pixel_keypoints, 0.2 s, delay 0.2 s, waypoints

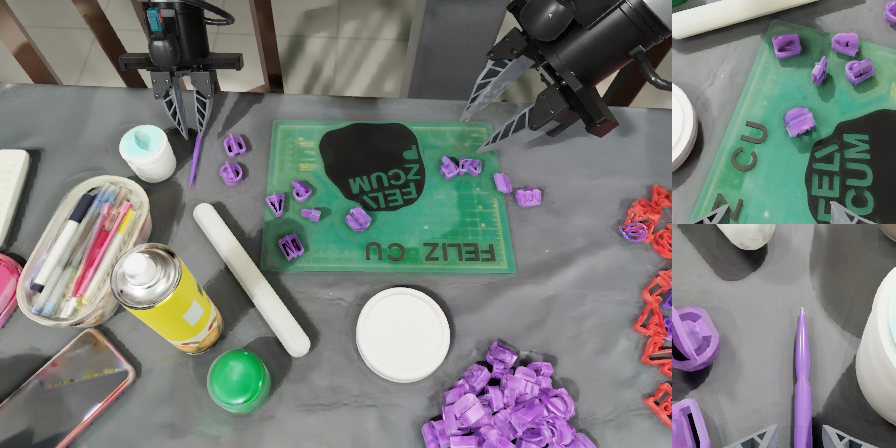R -184 -120 622, -1 88 48, -100 -1 1, 15. L 137 -88 457, -56 52 64, -30 -85 43, 36. Camera 536, 0 -45 -89

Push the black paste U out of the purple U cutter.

R330170413366330441333330441 L760215500632325502659399498
